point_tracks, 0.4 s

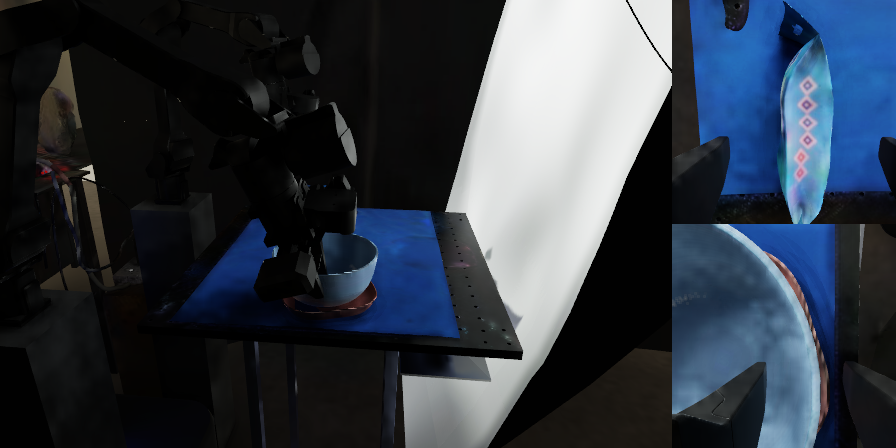R -23 73 592, 35 78 51, -10 57 -81, 34. L -98 -136 935, 20 92 33, -12 36 -92, 67. Camera 354, 0 -93 -37
0: (279.1, 205.2, 0.531)
1: (320.8, 267.2, 0.614)
2: (315.3, 295.6, 0.570)
10: (272.8, 96.6, 0.895)
11: (282.7, 161.9, 0.895)
12: (291.9, 152.1, 0.975)

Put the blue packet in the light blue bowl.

0: (267.7, 187.6, 0.515)
1: (313.1, 249.0, 0.606)
2: (304.6, 287.2, 0.547)
10: (275.7, 111.4, 0.901)
11: (285.0, 176.0, 0.904)
12: (293.8, 165.8, 0.979)
